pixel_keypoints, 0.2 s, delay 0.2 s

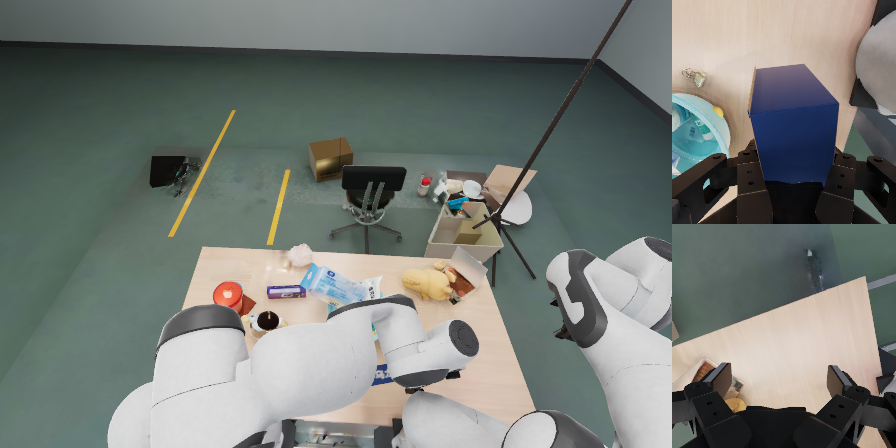R 587 253 779, -2 63 78, -36 72 -59, 85. L 183 408 817, -19 59 79, 7 81 -58, 42. Camera 1064, 2 -63 -78

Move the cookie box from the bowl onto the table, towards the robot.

R749613500 L582711554566738550565725524
